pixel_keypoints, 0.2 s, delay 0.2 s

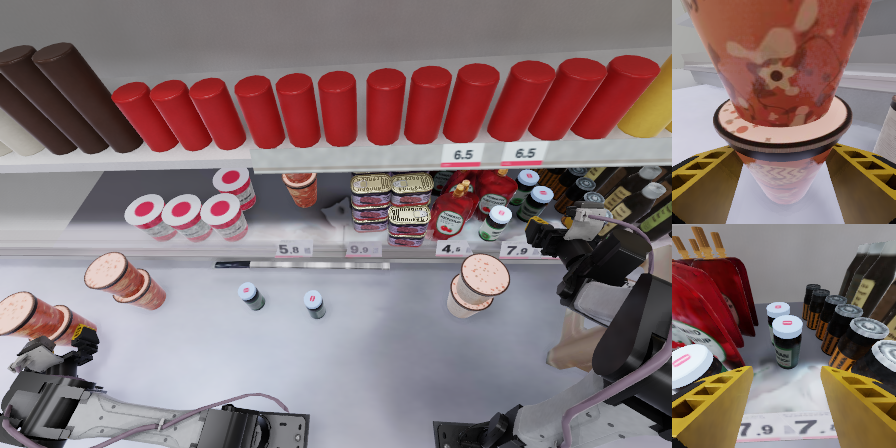R 506 -5 687, 11 -64 76, 99 4 -11, 66. L -714 294 774, -46 -68 57, 88 -44 20, 77. Camera 700, -8 -56 -82

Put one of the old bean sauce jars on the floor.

R735540540692487534727488536 L233735520254657517219683520
